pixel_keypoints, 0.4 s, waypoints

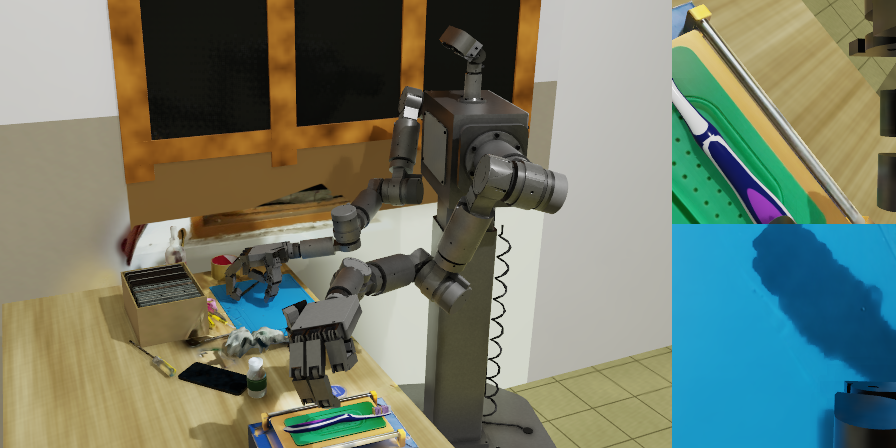R -214 188 1990, -7 100 1, 82 7 -57, 68, tips -59 -54 144, -78 -132 143, -54 -150 141, -6 -90 64. L -29 279 1253, 1 97 24, 18 23 -96, 36, tips -57 86 126, -61 126 120, -39 153 127, -11 105 33. Camera 889, 0 -94 -34

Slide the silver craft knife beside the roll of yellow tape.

R424537502407601504434607501t500500500i500501500m500500500r500500500 L481648500485760498480736502t500500500i500499500m500499500r500500500
